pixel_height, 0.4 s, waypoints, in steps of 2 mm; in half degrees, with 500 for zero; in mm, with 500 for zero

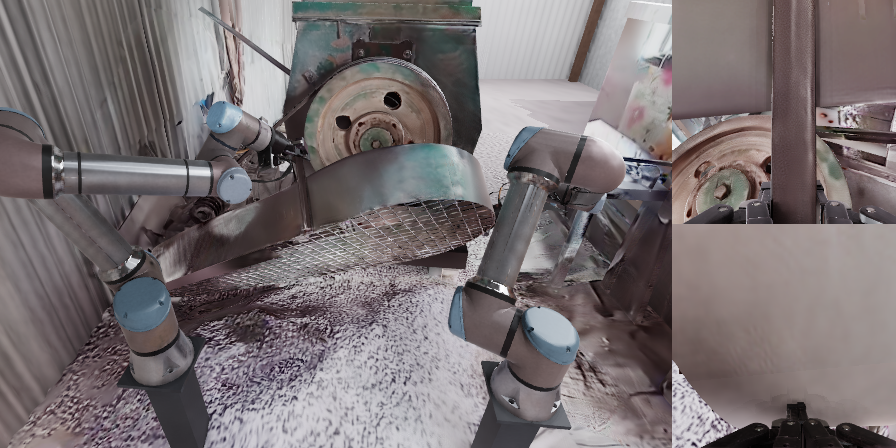R 458 787 1167, -93 37 -4, -21 -43 88, 0. L -99 478 1067, 54 60 59, -84 46 30, 33. Camera 1368, 0 55 83, 100 -1 0

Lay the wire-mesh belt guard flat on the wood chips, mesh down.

R459235272496499501500 L307161440501501502467
